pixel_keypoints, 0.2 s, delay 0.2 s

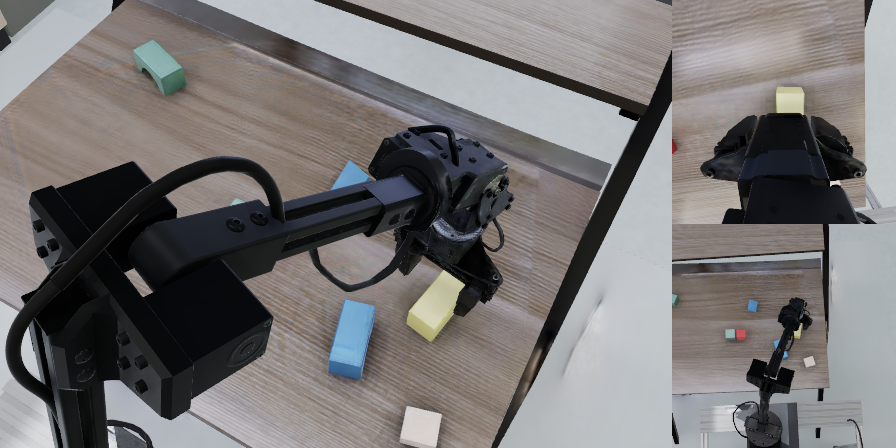R 91 48 601, -1 54 84, 77 55 -34, 55. Camera 592, 0 -53 -85

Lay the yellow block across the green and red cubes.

R624518548570582541639657540
